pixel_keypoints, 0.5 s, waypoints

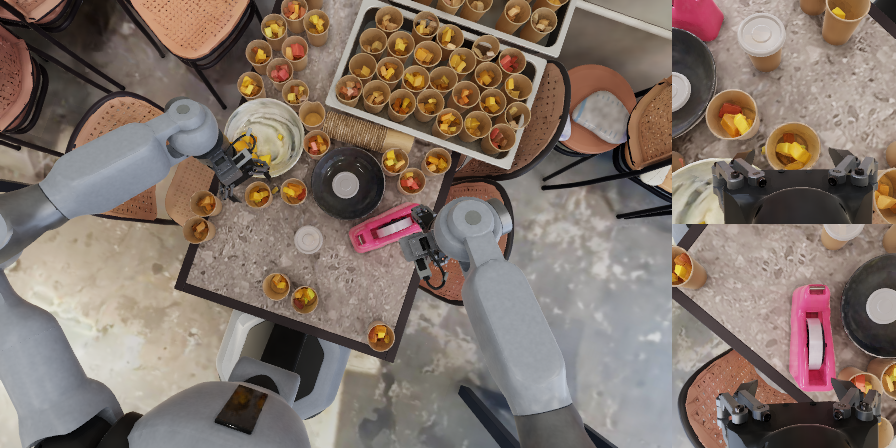R 196 28 852, -1 5 100, -39 -92 5, 88. L -208 -84 962, 20 32 93, -82 58 -3, 89. Camera 1053, 0 -5 -100

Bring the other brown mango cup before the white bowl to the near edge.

R600516500596553500575484500 L403429530407476527439442526
